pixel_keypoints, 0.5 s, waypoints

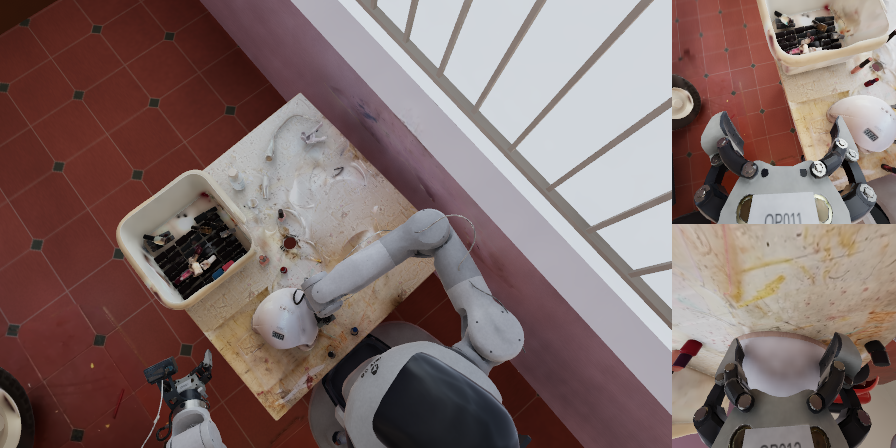R -60 255 1403, -9 30 95, 52 83 -21, 109. L -386 350 1169, -35 -53 78, 89 -44 10, 126. Camera 1443, 0 -25 -97

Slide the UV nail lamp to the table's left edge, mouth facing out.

R468641491460617492471674491
